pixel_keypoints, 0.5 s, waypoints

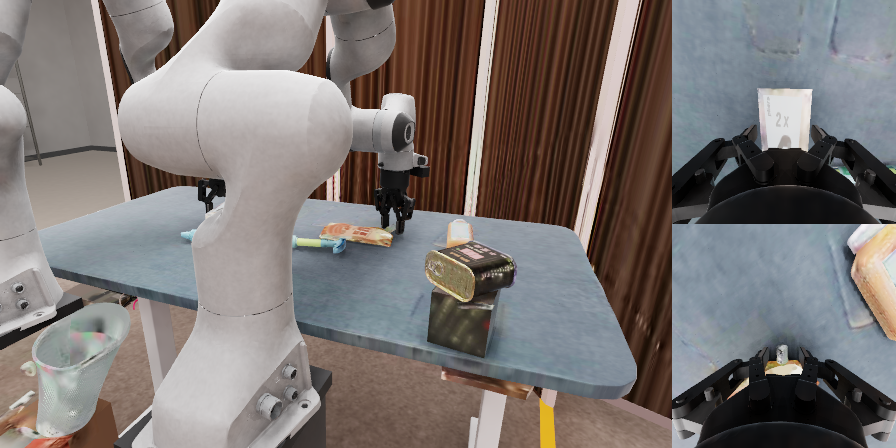R 150 3 1094, 0 94 33, 56 27 -78, 48. L -304 -25 1139, -1 95 32, 98 7 -17, 85. Camera 393, 0 -94 -33

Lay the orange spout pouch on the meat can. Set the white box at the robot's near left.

R558436502553500488560504517 L387422498401486501380484495
